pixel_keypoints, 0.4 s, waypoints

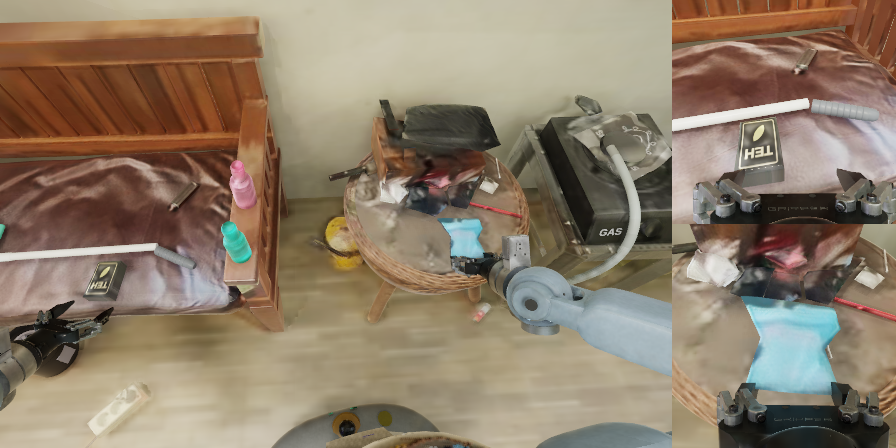R 315 76 914, -7 -14 99, 99 -9 5, 74. L -558 186 870, 11 -33 94, 99 14 -7, 94. Camera 939, 0 -49 -87

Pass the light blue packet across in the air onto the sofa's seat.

R651542501608540490624523499 L231671405308642403263607424
